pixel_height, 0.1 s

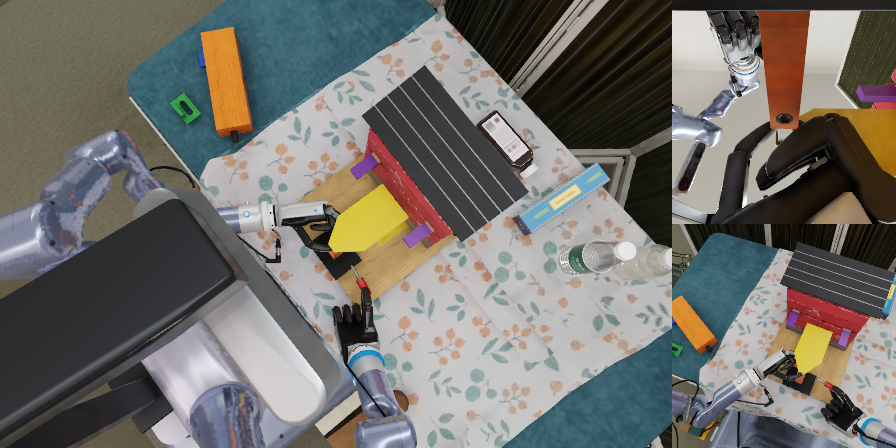R 57 1008 29, 32 -3 95, -8 99 6, 15, tips -36 76 127, -36 115 133, -33 84 80, -50 84 71, -68 90 65. L -2 980 108, 53 -45 -72, 80 0 60, 13, tips 45 73 127, 49 111 133, 39 83 80, 54 85 69, 70 91 59. Camera 1108, 0 99 16, 100 0 0

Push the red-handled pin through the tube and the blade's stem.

R363285102497496497485t500500500i500500500 L335246126500500501487t500500500i500499500
